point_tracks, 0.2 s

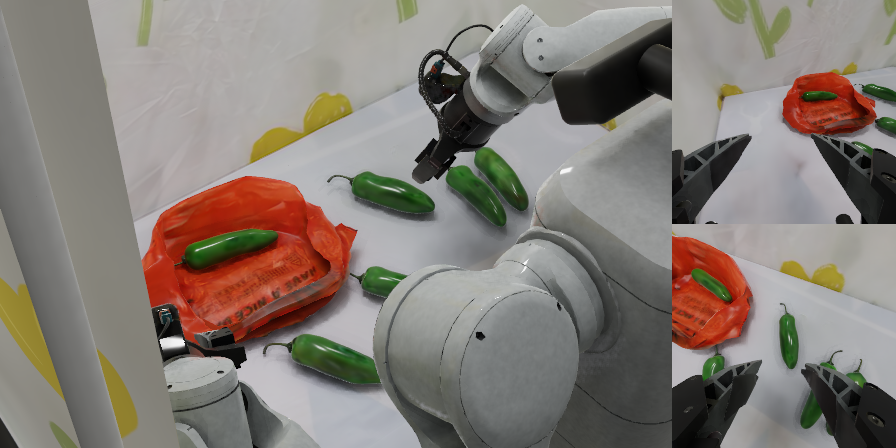R 131 -80 1361, -39 44 81, 53 -61 59, 55. L -193 141 1113, -30 -14 94, 93 -24 26, 79. Camera 1035, 0 -70 -71
0: (477.2, 118.4, 1.264)
1: (419.1, 181.2, 1.338)
2: (445.2, 149.2, 1.383)
10: (178.5, 381.8, 0.999)
11: (205.0, 338.7, 1.126)
12: (117.7, 363.2, 1.100)

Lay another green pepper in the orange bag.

0: (507.7, 107.4, 1.284)
1: (457.4, 166.7, 1.373)
2: (494.1, 139.4, 1.406)
